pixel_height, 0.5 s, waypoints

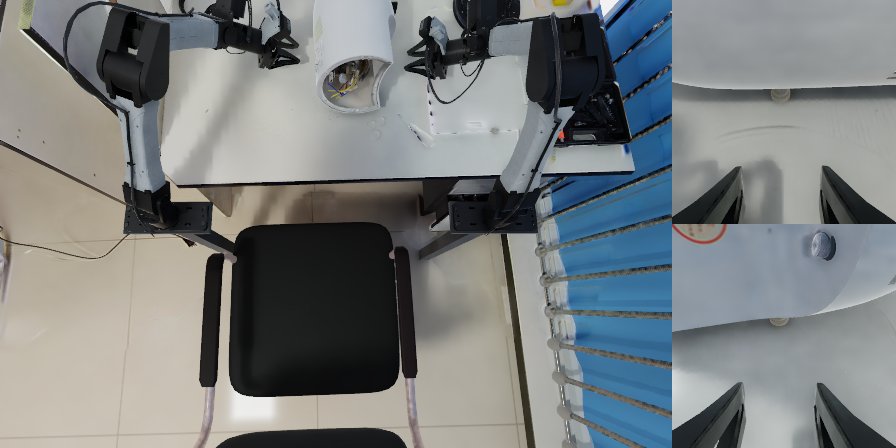R 193 829 616, -86 49 17, 19 1 98, 43. L -111 832 642, 86 50 8, 9 1 -100, 44. Camera 879, 0 98 22, 100 0 0

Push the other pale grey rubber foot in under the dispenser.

R411061048499500500502 L294052048500500500501
